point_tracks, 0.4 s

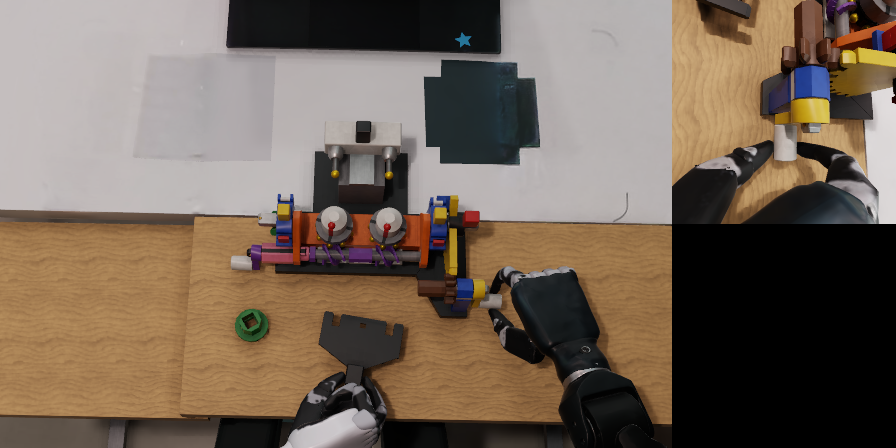R 188 93 1120, -49 0 87, 2 -100 1, 16, tips 10 95 161, 10 137 176, -5 100 117, -19 108 113, -38 117 111. L 20 181 1081, 13 -71 69, 98 18 0, 19, tips 11 104 158, 12 151 161, 26 112 111, 34 109 111, 57 108 108. Camera 1117, 0 -35 -94
0: (563.7, 309.6, 1.016)
1: (492.6, 316.9, 1.120)
2: (493.2, 286.8, 1.120)
3: (0.010, 0.095, 0.161)
4: (0.010, 0.137, 0.176)
5: (-0.005, 0.100, 0.117)
6: (-0.019, 0.108, 0.113)
7: (-0.038, 0.117, 0.111)
10: (340.1, 473.5, 0.998)
11: (369.8, 383.6, 1.081)
12: (336.9, 377.5, 1.081)
13: (0.011, 0.104, 0.158)
14: (0.012, 0.151, 0.161)
15: (0.026, 0.112, 0.111)
16: (0.034, 0.109, 0.111)
17: (0.057, 0.108, 0.108)

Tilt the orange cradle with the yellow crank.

0: (563.7, 309.6, 1.015)
1: (492.8, 310.3, 1.120)
2: (493.1, 293.5, 1.120)
4: (0.010, 0.136, 0.176)
5: (-0.005, 0.101, 0.117)
10: (339.7, 471.0, 0.998)
11: (360.0, 378.9, 1.080)
12: (343.0, 376.0, 1.080)
15: (0.026, 0.113, 0.111)
